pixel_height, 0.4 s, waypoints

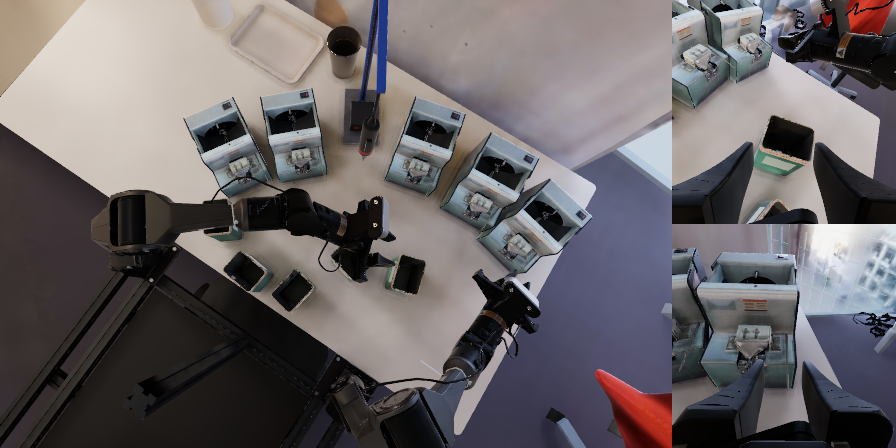R 413 849 23, 66 44 61, 69 -2 -73, 30. L 113 766 82, 77 59 -23, -9 -26 -96, 50. Camera 989, 1 98 17, 100 -1 0

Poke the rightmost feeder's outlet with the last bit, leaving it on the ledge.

R519286162499502501520 L388251222500500499499
